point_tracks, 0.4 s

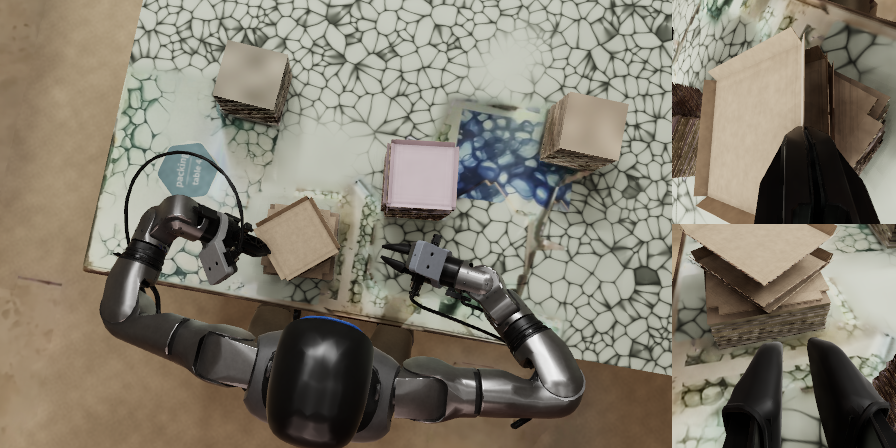R 84 48 1095, -88 -25 41, 32 -94 10, 13. L -121 46 1109, 76 36 54, -65 45 61, 0. Camera 1201, 0 -9 -100
0: (454.7, 273.3, 1.046)
1: (383.3, 262.4, 1.094)
2: (389.5, 243.5, 1.097)
10: (202.8, 225.6, 1.044)
11: (260.9, 253.7, 1.115)
12: (267.9, 248.7, 1.103)

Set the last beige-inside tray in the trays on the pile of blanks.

0: (454.8, 273.4, 1.046)
1: (383.3, 262.6, 1.094)
2: (389.7, 243.3, 1.097)
10: (212.7, 223.0, 1.050)
11: (262.5, 255.7, 1.130)
12: (270.6, 250.1, 1.121)
